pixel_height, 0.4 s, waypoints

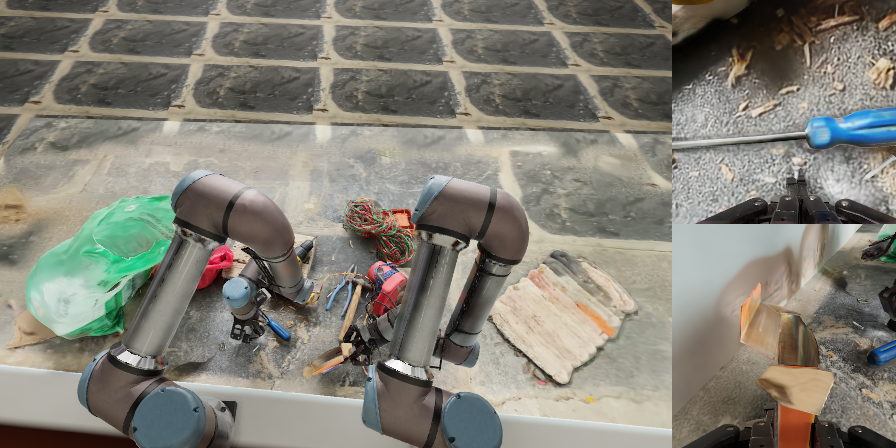R 42 1217 335, -71 64 -28, -36 0 93, 27. L -265 1294 455, 0 100 1, 69 0 -72, 2. Camera 1308, 1 82 57, 100 -2 0

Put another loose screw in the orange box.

R342356091500500500473 L253324047500500500498
